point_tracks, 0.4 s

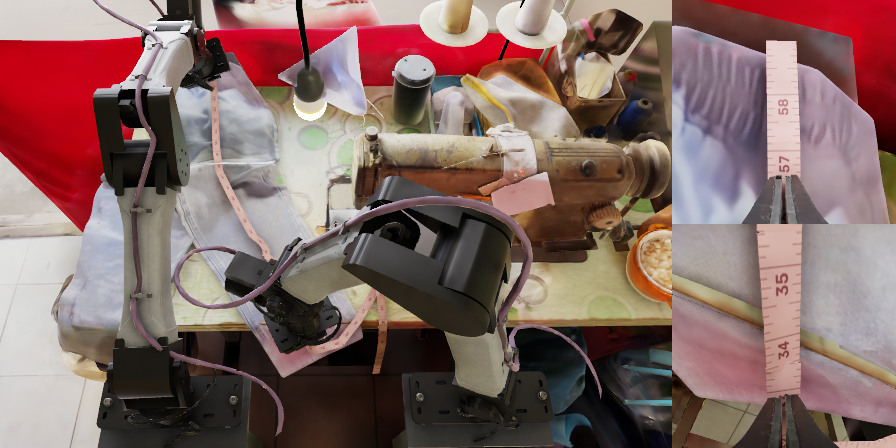R -53 185 824, 0 48 88, 88 -41 23, 1. L -262 -314 1017, -3 -10 99, 94 -35 -1, 1. Camera 835, 1 -48 -88
0: (300.1, 311.0, 0.719)
1: (298.8, 337.4, 0.821)
2: (310.3, 331.6, 0.826)
10: (194.2, 58.6, 0.898)
11: (214.1, 70.3, 1.017)
12: (204.4, 73.9, 1.017)

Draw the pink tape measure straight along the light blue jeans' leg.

0: (300.3, 311.5, 0.719)
1: (299.4, 337.7, 0.821)
2: (310.2, 332.2, 0.826)
10: (194.7, 60.1, 0.899)
11: (214.3, 72.1, 1.019)
12: (205.3, 75.5, 1.019)
